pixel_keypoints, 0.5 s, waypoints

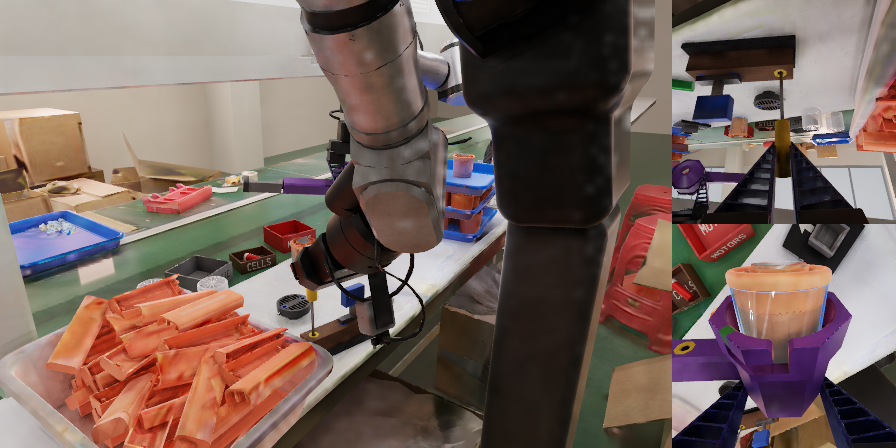R 42 -64 977, -9 94 32, 97 2 23, 68. L -34 86 687, -38 47 80, -83 20 -51, 16. Camera 439, -1 -94 -34

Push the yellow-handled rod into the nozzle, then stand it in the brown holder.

R541370507517451511533451520 L512514472462579466498563485
